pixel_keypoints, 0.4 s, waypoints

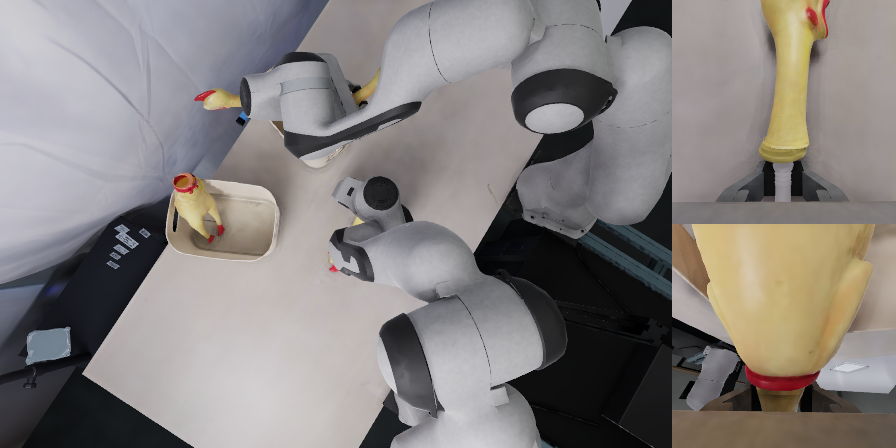R 53 -284 923, 78 -18 60, -36 -91 19, 27. L 83 -35 1081, -1 9 100, -88 -47 3, 11. Camera 1092, 1 -9 -100

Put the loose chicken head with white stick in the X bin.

R481312505529333502517290508 L536471499528477499535483499
